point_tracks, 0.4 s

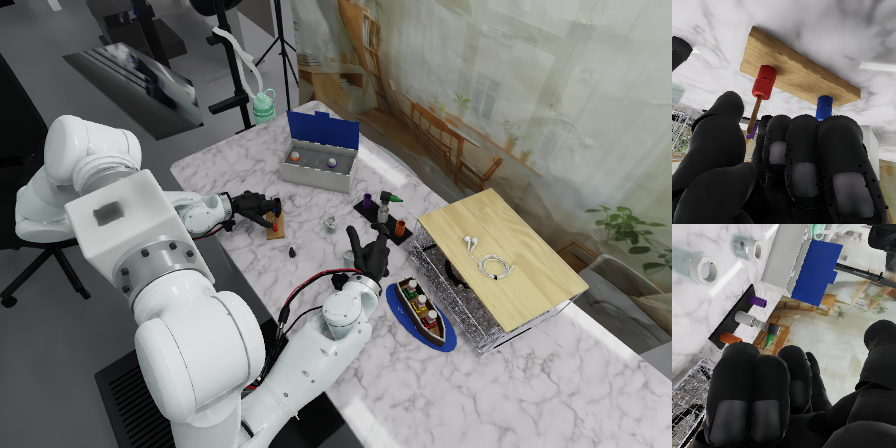R 59 24 901, -38 -84 38, -80 10 -59, 57, tips -15 -110 196, 7 -171 202, 11 -119 114, 15 -111 103, 21 -115 96. L -196 -11 1134, 59 67 45, 41 -73 55, 29, tips -29 137 201, -21 164 200, -11 118 119, -7 114 105, 2 117 92. Camera 964, 0 -60 -80
0: (380.5, 277.2, 0.856)
1: (371.3, 232.1, 0.924)
2: (347.6, 235.7, 0.879)
3: (-0.015, -0.110, 0.196)
4: (0.007, -0.171, 0.202)
5: (0.011, -0.119, 0.114)
6: (0.015, -0.111, 0.103)
7: (0.021, -0.115, 0.096)
10: (246.6, 193.2, 1.079)
11: (277.3, 214.9, 1.147)
12: (269.4, 226.1, 1.120)
13: (-0.029, 0.137, 0.201)
14: (-0.021, 0.164, 0.200)
15: (-0.011, 0.118, 0.119)
16: (-0.007, 0.114, 0.105)
17: (0.002, 0.117, 0.092)

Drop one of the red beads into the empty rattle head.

0: (380.5, 277.2, 0.856)
1: (371.8, 232.0, 0.925)
2: (347.2, 235.8, 0.878)
4: (0.008, -0.171, 0.202)
10: (248.0, 196.4, 1.091)
11: (278.6, 217.3, 1.159)
12: (270.3, 229.2, 1.131)
